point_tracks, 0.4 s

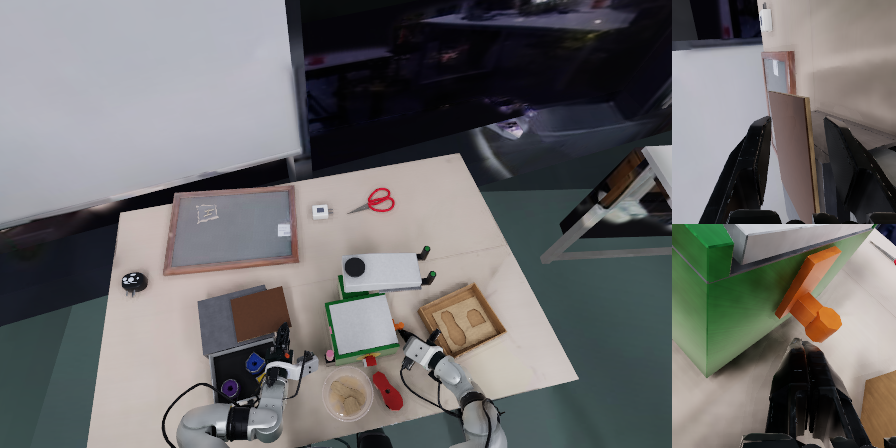R 175 284 1039, -58 -40 71, 57 -82 0, 0. L -125 262 975, 6 -64 77, -3 77 64, 35. Camera 1067, 1 -50 -87
0: (438.2, 362.0, 0.954)
1: (400.9, 335.7, 1.039)
2: (405.2, 329.4, 1.039)
10: (276.7, 376.7, 0.883)
11: (285.7, 337.5, 0.993)
12: (284.5, 324.3, 0.958)

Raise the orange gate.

0: (436.4, 358.8, 0.951)
1: (399.2, 332.5, 1.037)
2: (403.6, 326.2, 1.037)
10: (277.5, 368.0, 0.898)
11: (285.5, 331.5, 1.009)
12: (284.4, 317.7, 0.976)
